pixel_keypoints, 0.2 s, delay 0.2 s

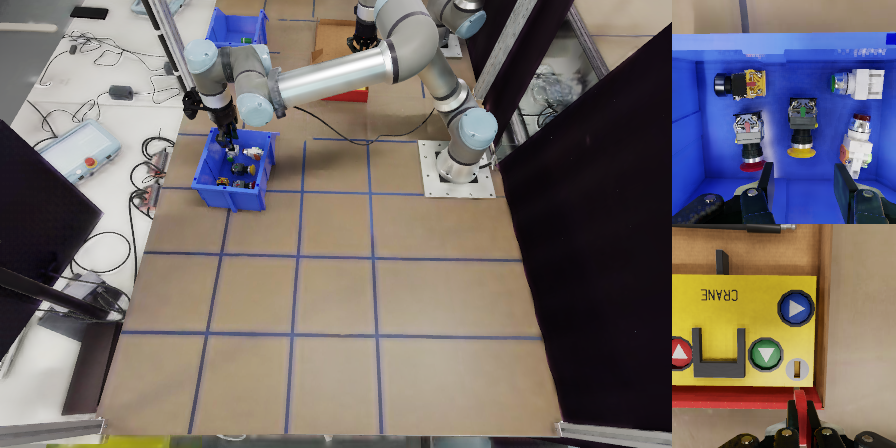R 99 -610 1290, -4 47 88, 100 3 3, 7. L -320 -253 1071, -2 46 89, 9 -88 46, 44. Camera 1020, 3 -46 -89

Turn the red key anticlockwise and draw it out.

R525223527513265522517266524 L387336500400369498395389502
